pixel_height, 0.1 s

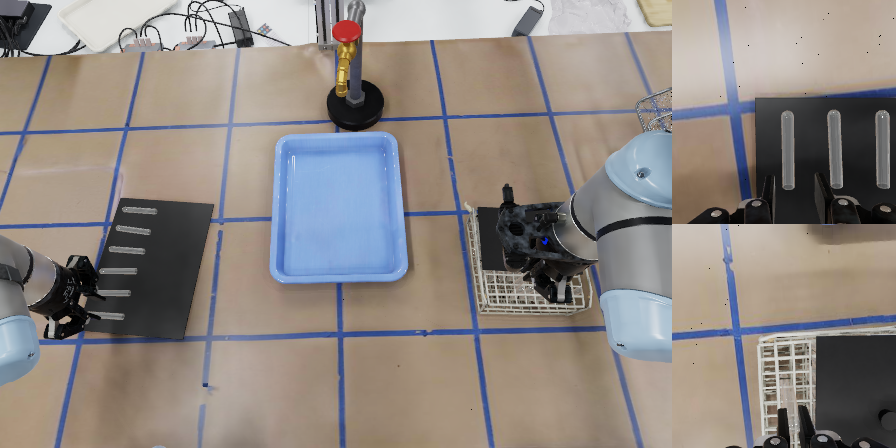R 279 644 202, 1 100 0, 4 0 100, 10. L -448 738 176, 0 100 1, 7 -1 100, 31. Camera 806, -3 91 41, 100 3 0

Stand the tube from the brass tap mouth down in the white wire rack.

R530275157499500500490 L094311053499500500499
